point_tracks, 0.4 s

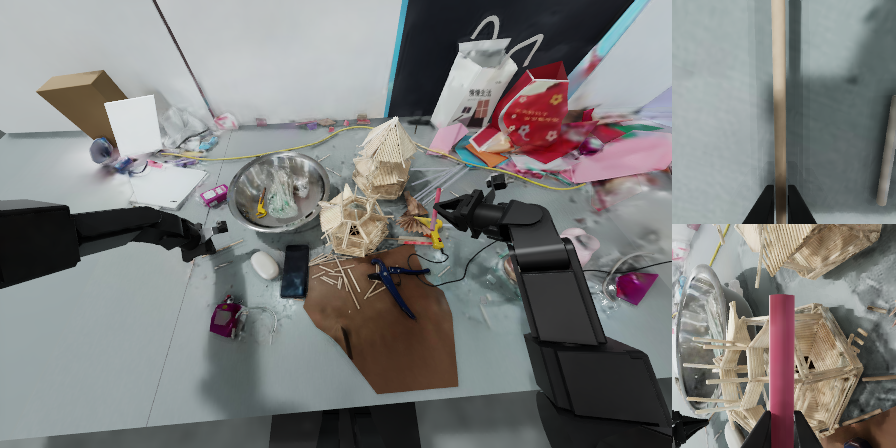R 253 -39 517, -56 -25 79, 61 53 59, 9. L -394 86 673, 11 42 90, 44 79 -42, 6. Base. Camera 650, -1 -49 -87
0: (496.1, 219.2, 0.422)
1: (437.4, 204.4, 0.509)
2: (441.2, 211.3, 0.526)
10: (183.4, 237.2, 0.565)
11: (212.8, 254.5, 0.667)
12: (211.3, 247.6, 0.678)
base: (0.000, 0.000, 0.000)

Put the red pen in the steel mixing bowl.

0: (485.5, 228.4, 0.415)
1: (425.1, 212.6, 0.492)
2: (427.7, 216.8, 0.507)
10: (183.4, 237.8, 0.564)
11: (213.6, 257.0, 0.663)
12: (211.5, 247.4, 0.679)
